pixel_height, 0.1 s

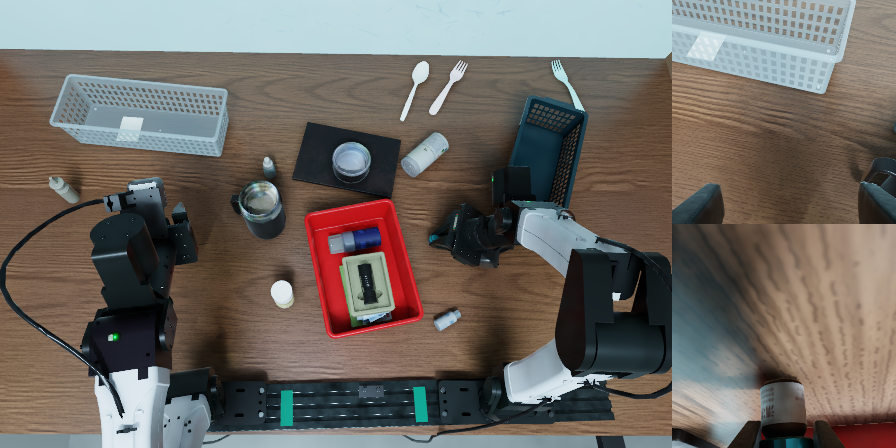R 214 862 297, -55 82 16, -28 1 -96, 19. L -248 650 264, -15 53 83, 99 1 17, 50. Camera 891, 2 93 36, 100 -2 0

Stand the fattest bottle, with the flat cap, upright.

R437241026499502502493 L164213241500500500499
